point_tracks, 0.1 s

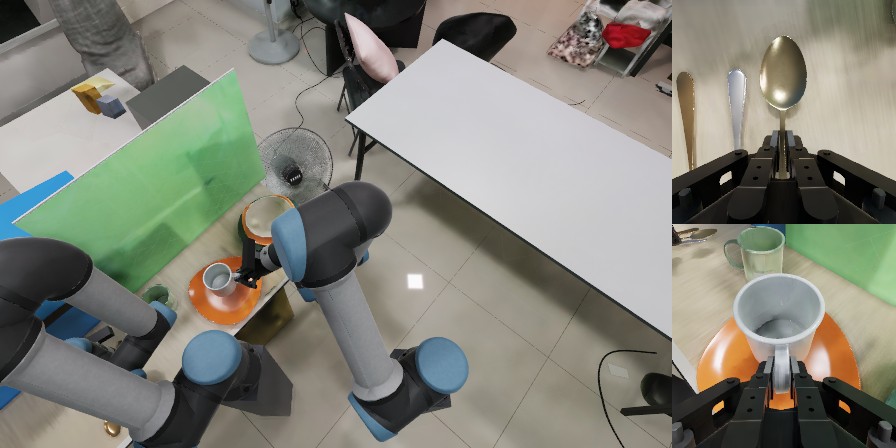R -300 161 1189, -71 39 59, -8 -87 48, 12. L -609 419 1113, -5 44 90, 82 -50 29, 6. Camera 1229, 1 -49 -87
0: (262.9, 262.8, 1.119)
1: (239.7, 280.3, 1.182)
2: (240.2, 270.6, 1.197)
10: (107.8, 362.7, 1.005)
11: (132.0, 364.6, 1.116)
12: (123.4, 369.9, 1.109)

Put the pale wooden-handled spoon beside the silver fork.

0: (263.5, 266.0, 1.140)
1: (240.9, 281.3, 1.206)
2: (241.1, 275.3, 1.216)
10: (111.3, 363.9, 1.020)
11: (133.8, 366.1, 1.131)
12: (127.2, 370.2, 1.125)
